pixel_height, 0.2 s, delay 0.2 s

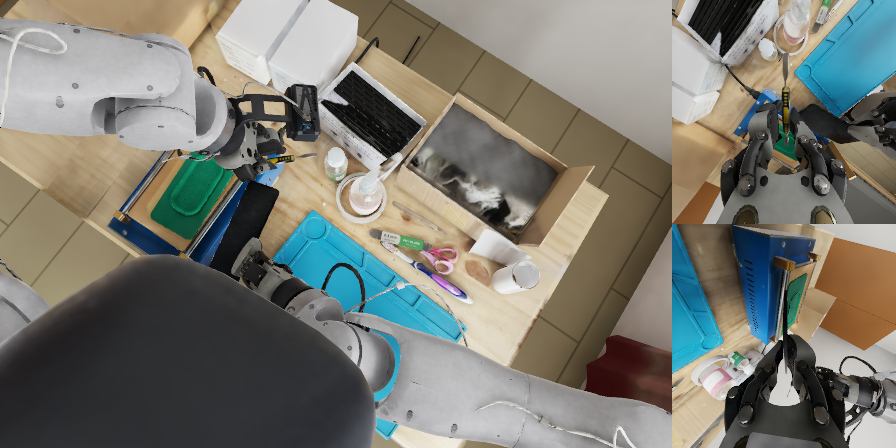R -134 758 114, -62 53 58, -56 -82 16, 5. L -100 716 246, 35 94 4, 11 0 -99, 9. Camera 941, 0 98 21, 100 0 0

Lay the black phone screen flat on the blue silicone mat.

R297260135499501504495 L268160225500500500491
